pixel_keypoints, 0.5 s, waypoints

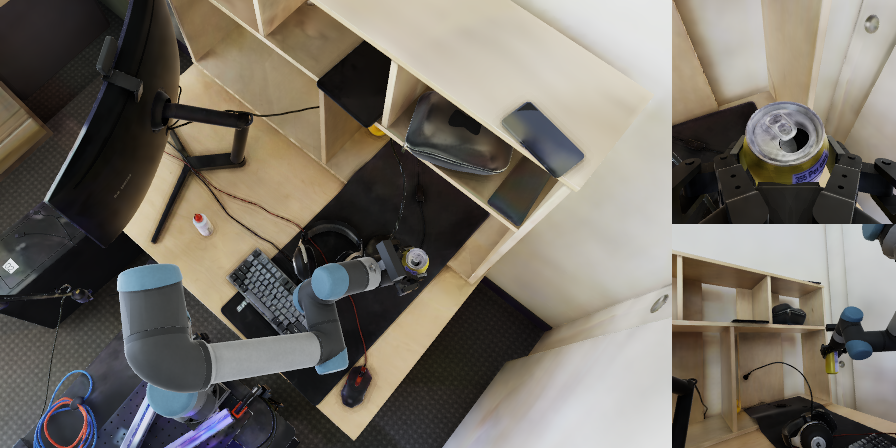R 198 97 1375, 76 -10 64, 37 88 -30, 63. Camera 1644, 0 -32 -95

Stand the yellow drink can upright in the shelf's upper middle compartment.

R481475422507438431526479432
